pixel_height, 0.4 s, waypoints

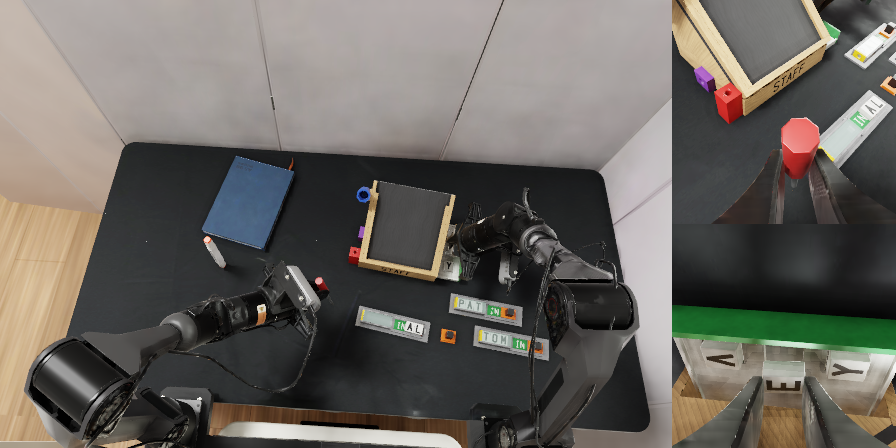R 265 969 385, -28 95 16, -21 10 -97, 21. L -25 870 257, 75 54 38, 54 -16 -83, 14. Camera 1012, 1 91 41, 100 -1 0

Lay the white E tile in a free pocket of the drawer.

R452248038500499498494 L319291141500501500486
